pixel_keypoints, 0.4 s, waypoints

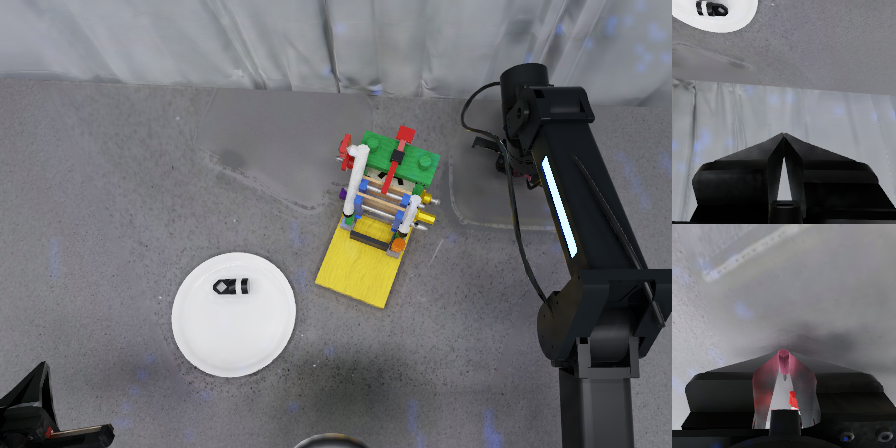R 316 -82 798, 36 19 91, -83 -38 41, 9. L -281 145 465, -12 -58 81, -99 14 -5, 0. Camera 768, 0 -31 -95

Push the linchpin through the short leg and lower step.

R697368452685401475676388464 L151892500195730500220723500
